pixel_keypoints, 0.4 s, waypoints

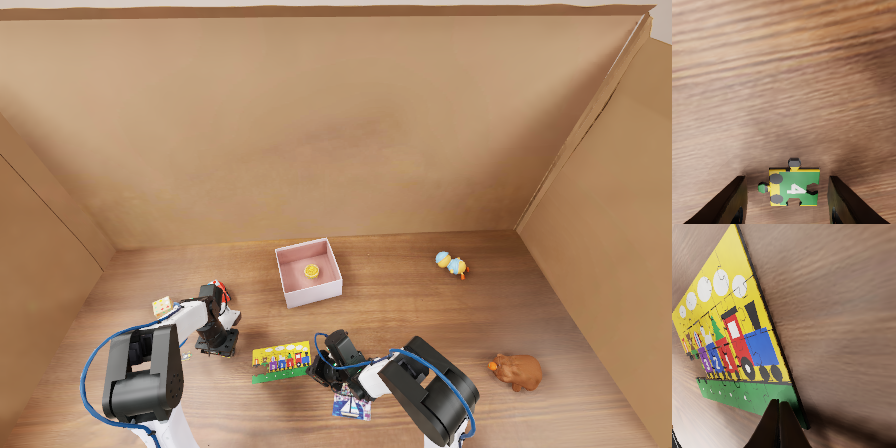R -72 411 851, -69 32 65, 65 67 36, 2. L -324 375 891, 1 71 71, 99 8 -10, 40. Camera 909, -1 -70 -72

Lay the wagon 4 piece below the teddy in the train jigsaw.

R504718500472715500479723503 L379663498398692499383689497
